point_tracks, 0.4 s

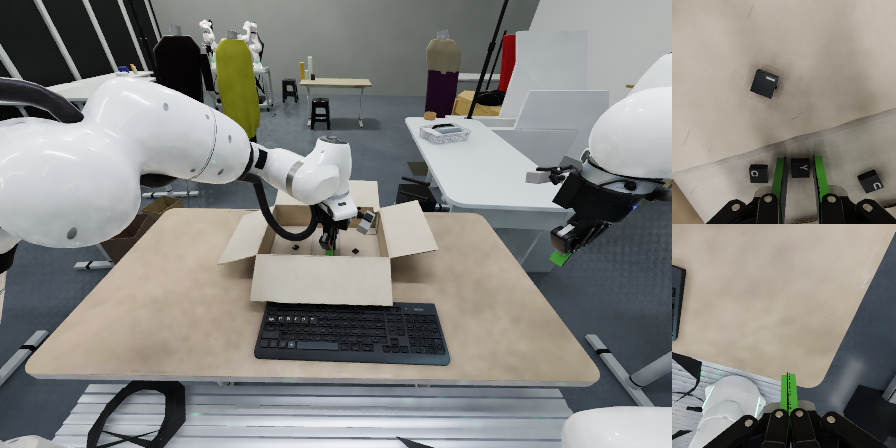R 446 67 514, -2 79 61, 94 -20 28, 0. L -17 76 805, -2 79 61, -30 58 -76, 25. Camera 574, 2 -79 -61
0: (597.9, 207.8, 0.441)
1: (556.0, 258.8, 0.512)
2: (563.0, 256.5, 0.517)
10: (330.7, 217.2, 0.732)
11: (328.2, 253.1, 0.788)
12: (332.8, 243.7, 0.822)

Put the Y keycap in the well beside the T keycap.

0: (597.9, 207.9, 0.441)
1: (555.8, 258.9, 0.512)
2: (562.9, 256.5, 0.517)
10: (330.6, 217.1, 0.732)
11: (329.5, 250.2, 0.798)
12: (331.5, 246.0, 0.813)
